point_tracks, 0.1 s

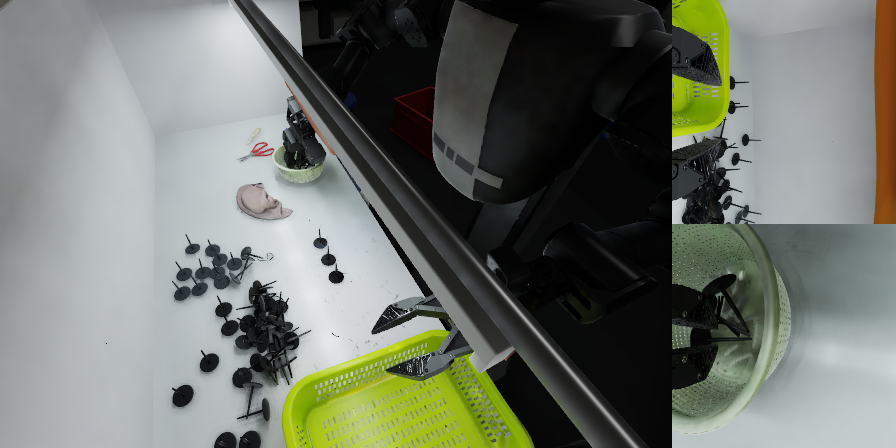R -140 -202 1100, -19 41 89, -86 36 -35, 15. L 72 192 494, -92 38 1, -28 -70 66, 56. Camera 700, 0 -68 -74
0: (297.6, 142.2, 0.993)
1: (299.5, 163.1, 1.106)
2: (290.1, 166.2, 1.094)
10: (456.2, 320.0, 0.492)
11: (374.4, 327.1, 0.518)
12: (393.1, 374.7, 0.469)

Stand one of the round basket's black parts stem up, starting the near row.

0: (296.6, 143.8, 0.994)
1: (298.7, 163.7, 1.108)
2: (289.5, 166.9, 1.097)
10: (456.2, 319.9, 0.492)
11: (374.5, 327.0, 0.519)
12: (393.1, 374.4, 0.469)
